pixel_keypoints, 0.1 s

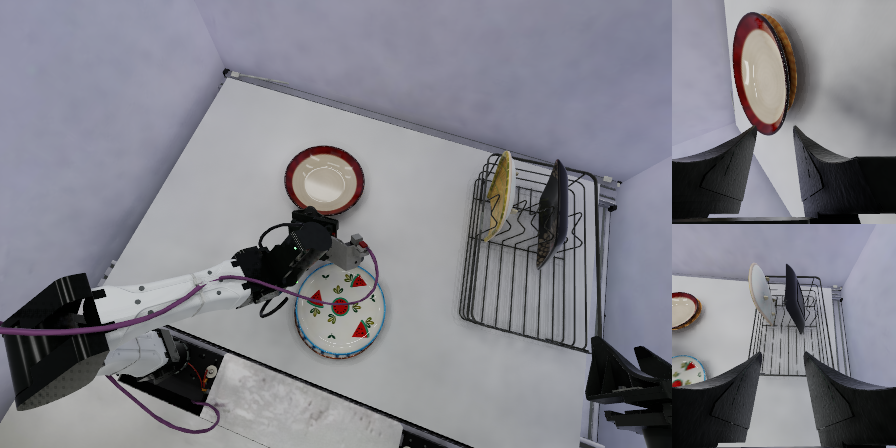R 355 155 382, 22 -80 56, 97 21 -8, 48. L -52 -13 706, 38 -48 79, -1 85 52, 42. Camera 748, -1 -34 -94

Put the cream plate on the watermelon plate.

R821862500758678500815697500 L454533509482512506482480515
